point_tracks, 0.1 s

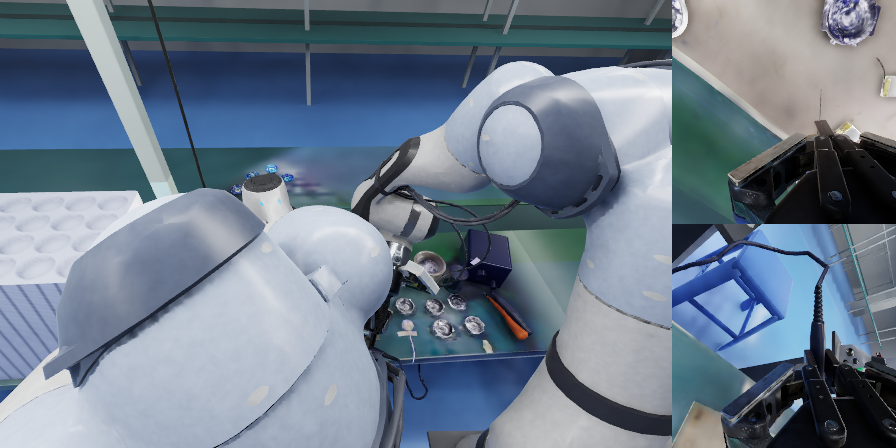R 65 250 675, -30 89 -34, -46 -45 -77, 16. L -141 161 832, -3 69 72, -69 51 -51, 1. Camera 742, 4 -71 -70
0: (382.2, 289.1, 0.716)
1: (370.7, 346.0, 0.689)
2: (364.1, 343.2, 0.661)
10: (275.9, 258.3, 0.746)
11: (277.7, 289.7, 0.827)
12: (284.1, 284.6, 0.838)

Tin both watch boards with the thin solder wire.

0: (382.2, 289.1, 0.716)
1: (369.4, 345.4, 0.683)
2: (365.7, 343.9, 0.667)
10: (275.7, 257.2, 0.744)
11: (276.9, 289.6, 0.823)
12: (283.0, 284.9, 0.834)
